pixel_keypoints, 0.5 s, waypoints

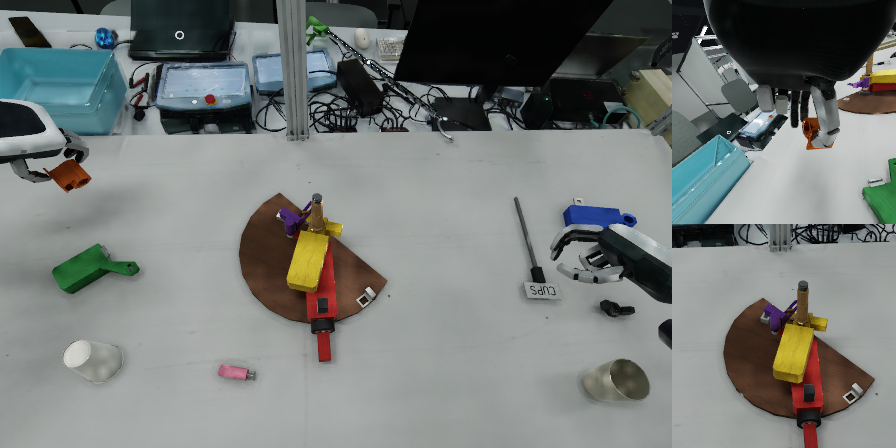R 428 64 705, -98 -2 18, 14 -71 69, 37, tips -29 110 191, -30 161 192, -52 159 185, -19 106 114, -62 116 85. L -567 -119 764, 21 65 73, -65 65 -39, 52, tips -66 -96 181, -64 -167 184, -84 -159 173, -37 -102 119, -79 -117 77. Camera 844, 5 -50 -86

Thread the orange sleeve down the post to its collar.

R795554500729570497720531503t500501500i500499500m500500500r500500500 L185297327232378392243367366t500500500r500500500
